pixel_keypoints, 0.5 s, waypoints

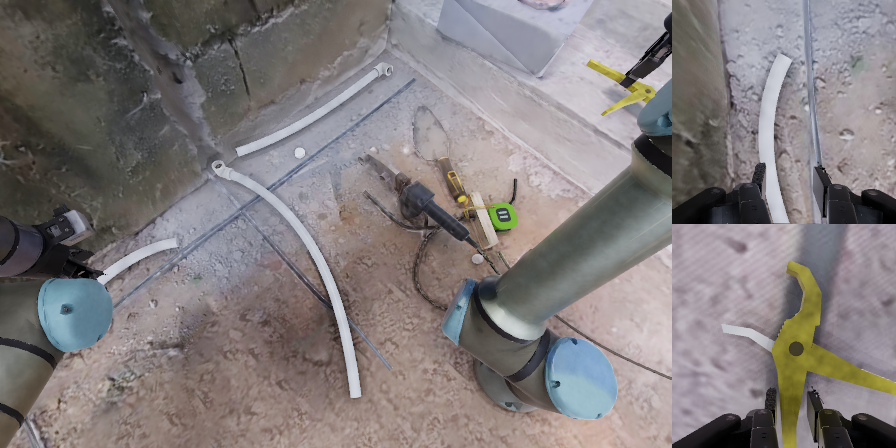R 670 -333 707, 0 39 92, -67 68 -29, 27. L -483 82 610, -12 27 96, 60 79 -14, 41. Camera 752, 0 -39 -92

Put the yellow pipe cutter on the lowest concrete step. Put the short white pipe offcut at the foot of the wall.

R835226548789285543778307538 L206552476262584481248548480
